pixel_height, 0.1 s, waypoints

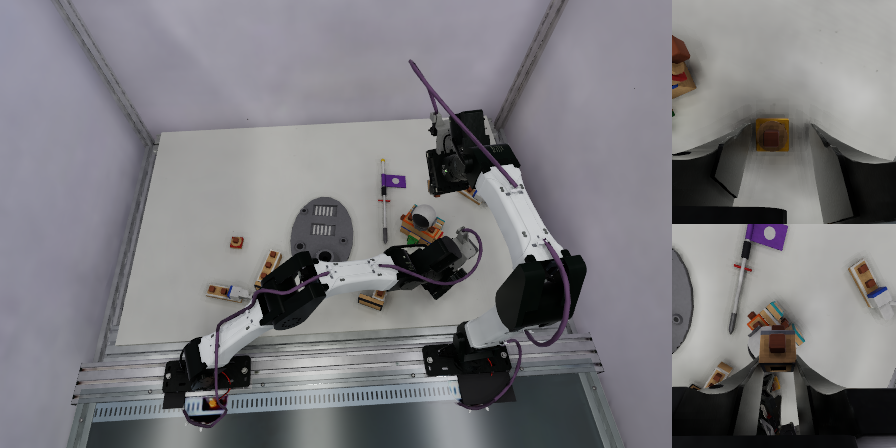R 237 767 551, -14 83 54, 97 1 24, 31. L 256 952 397, 61 71 36, 51 0 -86, 59. Camera 974, -1 86 51, 100 1 0

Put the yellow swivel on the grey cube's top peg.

R438187206500500499469 L436276019500500501501
